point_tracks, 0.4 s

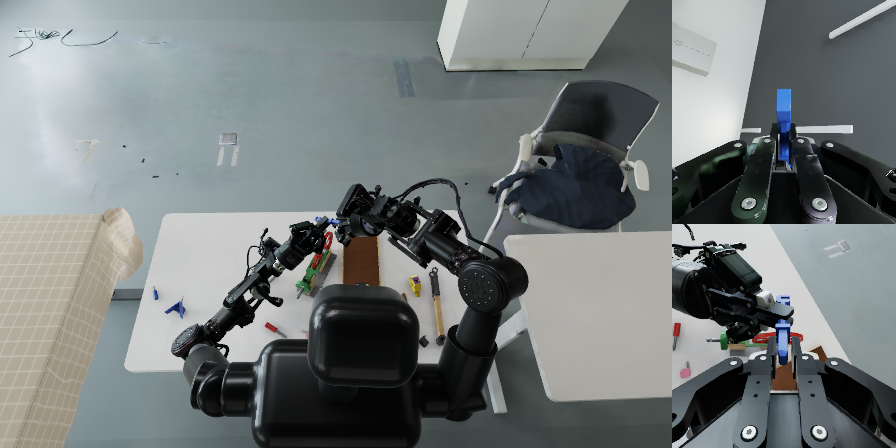R 8 -1 1031, -48 4 88, 46 -84 29, 17. L -30 -6 1063, 73 -68 -11, -59 -53 -60, 10. Camera 1267, 2 -54 -84
0: (362.8, 221.7, 0.926)
1: (335.9, 229.3, 1.026)
2: (342.0, 218.1, 1.037)
10: (294.8, 250.6, 1.077)
11: (322.0, 218.9, 1.054)
12: (328.6, 224.8, 1.073)

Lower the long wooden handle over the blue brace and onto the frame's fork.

0: (369.6, 221.2, 0.903)
1: (341.4, 229.0, 1.003)
2: (347.5, 217.7, 1.013)
10: (294.5, 250.5, 1.077)
11: (322.8, 219.9, 1.058)
12: (327.1, 223.7, 1.070)
